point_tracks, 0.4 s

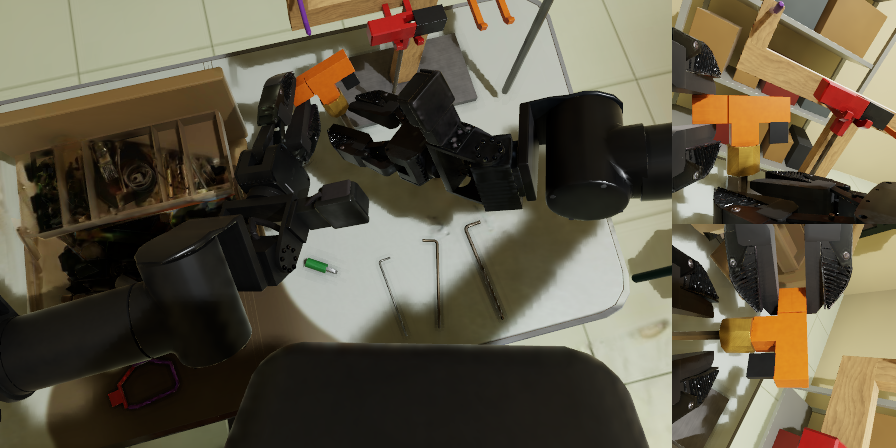R 15 -150 726, -67 -39 63, 61 -77 17, 31. L -52 -174 674, 18 -87 45, 44 48 76, 26. Camera 780, 0 -23 -97
0: (411.1, 143.3, 0.651)
1: (335.8, 132.4, 0.721)
2: (357.6, 105.9, 0.730)
10: (276.7, 167.9, 0.620)
11: (305.6, 104.9, 0.692)
12: (288.5, 81.6, 0.657)

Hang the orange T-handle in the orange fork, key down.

0: (405.8, 141.0, 0.656)
1: (332.6, 128.9, 0.727)
2: (352.1, 105.3, 0.735)
10: (276.6, 167.9, 0.620)
11: (300.9, 98.7, 0.682)
12: (293.5, 88.5, 0.667)
